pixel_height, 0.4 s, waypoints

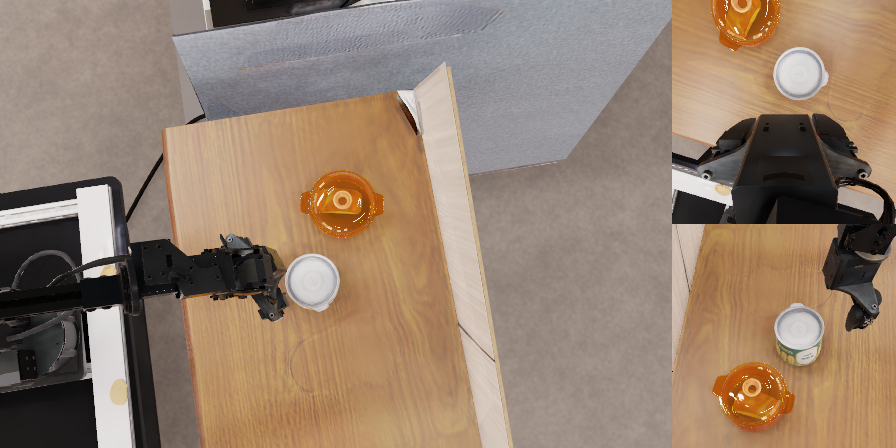R -81 782 74, 14 99 6, 49 -2 -87, 51. Camera 915, 0 99 17, 100 0 0

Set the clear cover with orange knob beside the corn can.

R282258134499501503489
